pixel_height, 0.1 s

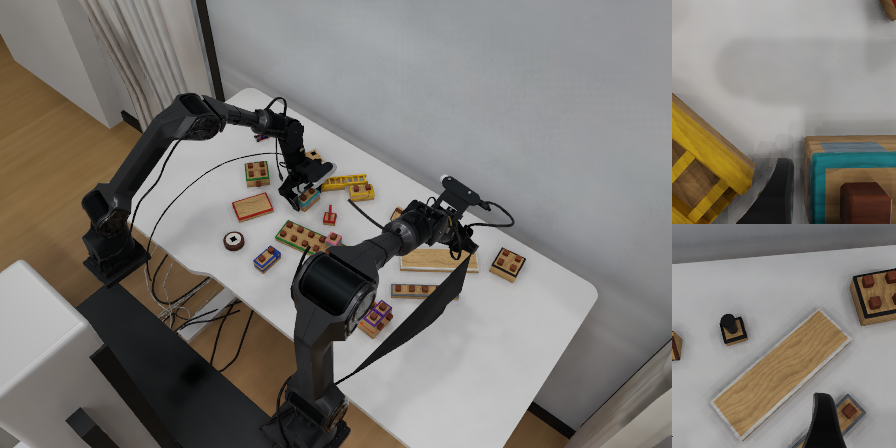R 238 917 697, 41 75 51, 73 6 -68, 47. L -76 1162 985, 18 97 -18, -64 -2 -77, 78. Camera 1182, 0 79 61, 100 0 0

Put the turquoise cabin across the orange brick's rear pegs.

R453229265500500500499 L308199016500500500499
